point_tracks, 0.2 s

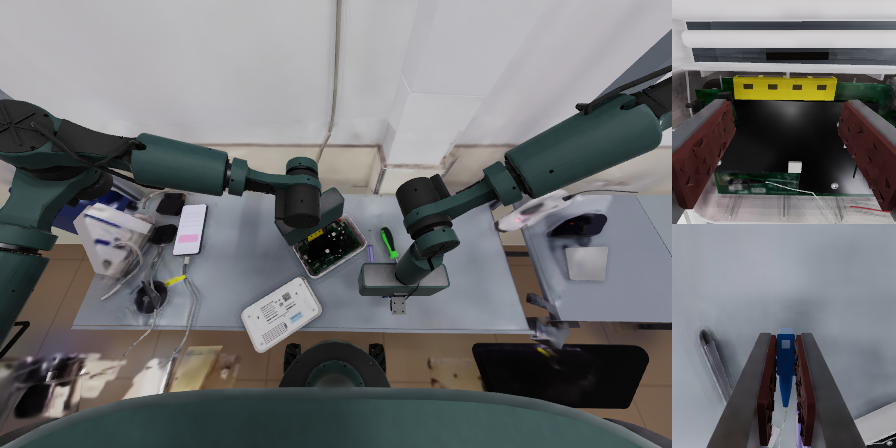R 120 161 533, -3 49 87, -100 -1 -3, 7. L -56 29 618, -1 40 91, 83 -50 23, 49. Base. Head 0 66. Camera 626, 0 -41 -91
0: (401.9, 278.5, 0.428)
1: (393.4, 293.0, 0.533)
2: (381.7, 293.0, 0.532)
10: (311.2, 215.0, 0.508)
11: (326.0, 228.1, 0.626)
12: (304.3, 241.2, 0.610)
base: (0.000, 0.000, 0.000)
head: (0.001, 1.151)

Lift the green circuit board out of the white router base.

0: (401.8, 278.5, 0.428)
1: (391.8, 293.0, 0.533)
2: (383.2, 293.0, 0.533)
10: (311.3, 215.3, 0.509)
11: (325.9, 228.5, 0.627)
12: (304.6, 241.4, 0.611)
head: (0.000, 1.152)
